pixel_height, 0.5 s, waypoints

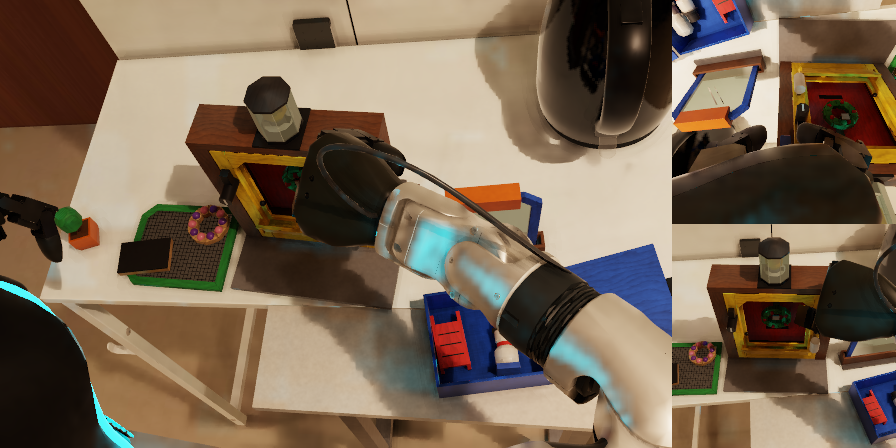R -78 533 326, 10 88 46, -98 1 20, 30, tips -30 64 127, -27 101 122, -56 44 54. L -413 539 285, 28 94 -22, 59 1 81, 33, tips 7 64 131, 4 104 134, 43 41 59. Camera 708, -17 86 48, 98 20 0

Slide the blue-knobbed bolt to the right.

R367195176500501499488t501505499i500500500m500500500 L036270169500500500499t500500500i500499500
